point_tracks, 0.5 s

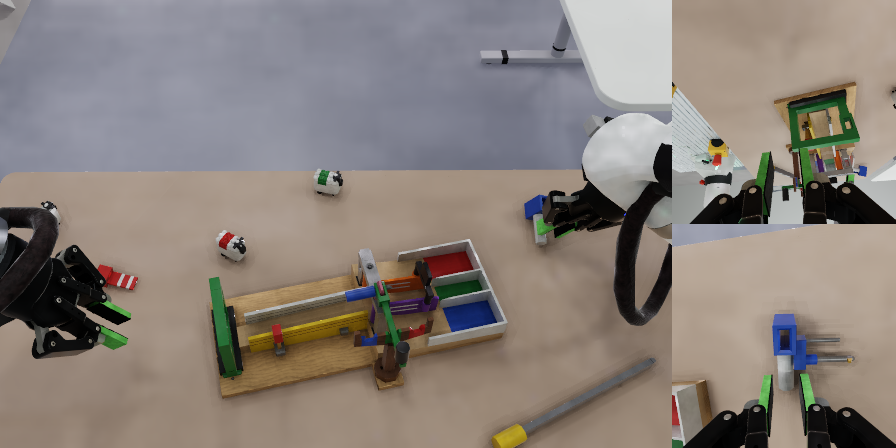R 337 5 1009, -37 36 86, 93 17 33, 28. L -259 121 761, 54 49 68, -5 -79 61, 28. Camera 836, 0 -62 -79
0: (609.1, 197.0, 0.906)
1: (540.0, 225.0, 1.001)
2: (565.4, 230.0, 1.017)
10: (25.7, 283.3, 0.680)
11: (117.9, 309.5, 0.776)
12: (111.5, 346.0, 0.746)

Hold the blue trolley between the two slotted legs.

0: (599.3, 201.4, 0.923)
1: (533.1, 228.4, 1.019)
2: (556.7, 233.0, 1.034)
10: (25.8, 283.3, 0.680)
11: (117.9, 309.6, 0.776)
12: (111.5, 346.0, 0.746)
